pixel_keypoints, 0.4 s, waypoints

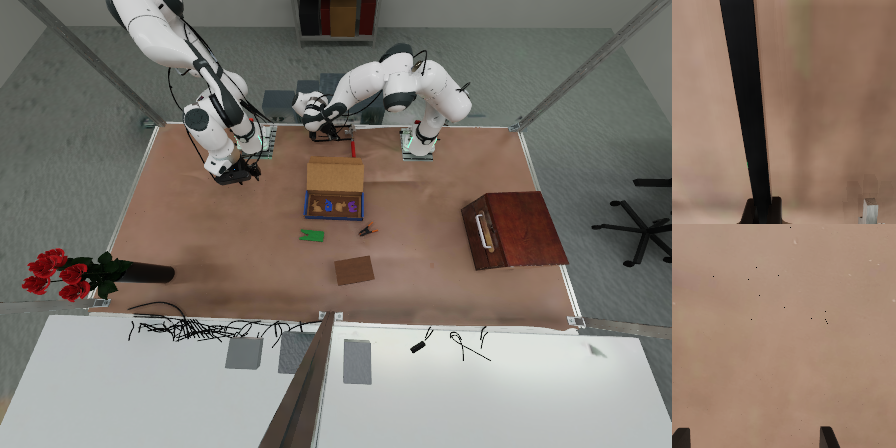R -396 -198 903, 2 31 95, -97 23 -6, 73. L 14 -535 1234, 60 23 77, -3 -95 31, 9. Camera 1063, -1 -31 -95

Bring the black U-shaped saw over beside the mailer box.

R402413500423433500405439501 L487323357501347361501350366
